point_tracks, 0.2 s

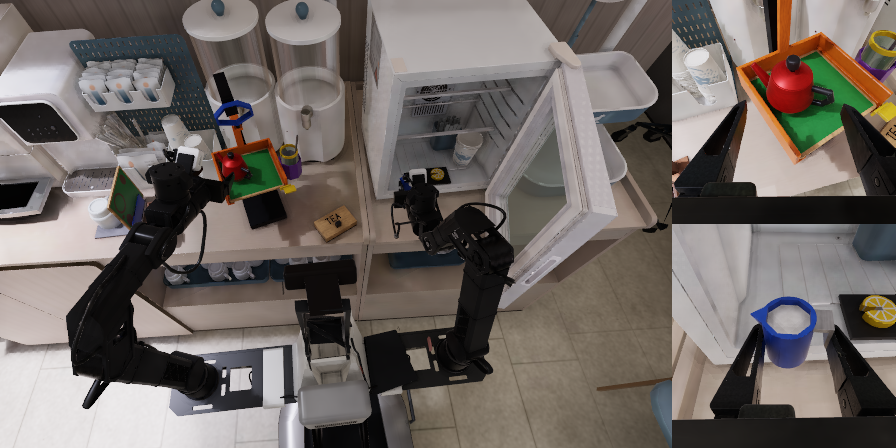R 210 -115 1018, -2 -65 76, 100 -8 -4, 45. L -274 -116 808, 16 -59 79, 98 18 -7, 71. Camera 917, -2 -52 -86
0: (417.8, 209.6, 0.926)
1: (398.1, 184.8, 1.019)
2: (420.7, 182.9, 1.017)
10: (189.6, 201.5, 0.713)
11: (234.6, 176.3, 0.805)
12: (196.1, 169.6, 0.811)

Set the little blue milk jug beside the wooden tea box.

0: (417.7, 221.1, 0.904)
1: (404.8, 195.6, 0.999)
2: (412.0, 194.7, 0.998)
10: (189.6, 201.4, 0.713)
11: (234.7, 176.3, 0.805)
12: (196.1, 169.6, 0.811)
